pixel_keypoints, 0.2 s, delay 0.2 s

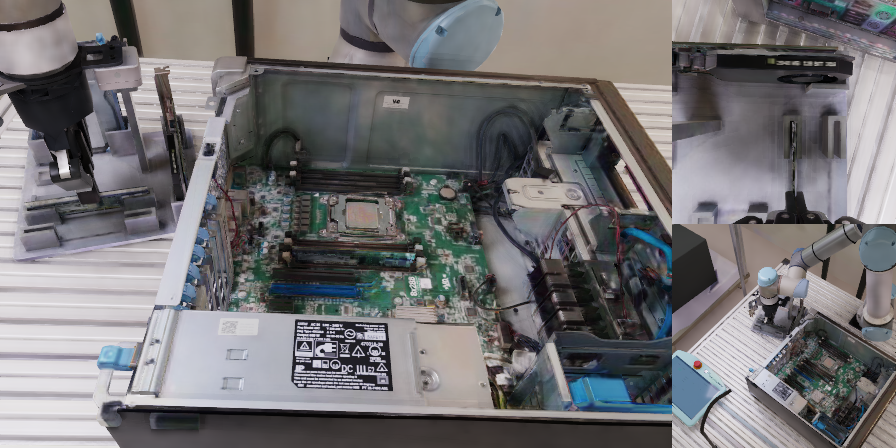R -289 -36 603, -6 69 72, 29 70 -65, 3. Camera 472, 7 -69 -72

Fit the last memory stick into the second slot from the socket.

R214293468249424471249440475
